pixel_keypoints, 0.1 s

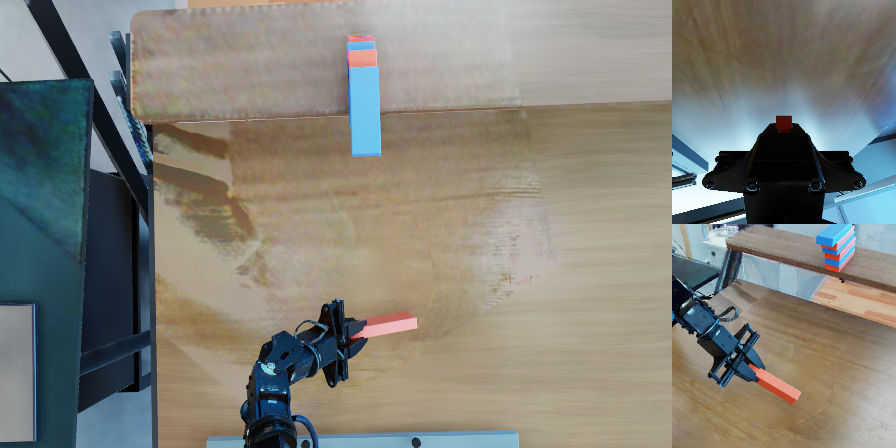R 25 130 768, 59 -19 79, -6 -98 -18, 15. Camera 845, -4 -5 -100

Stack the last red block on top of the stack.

R470737459523673471523650471
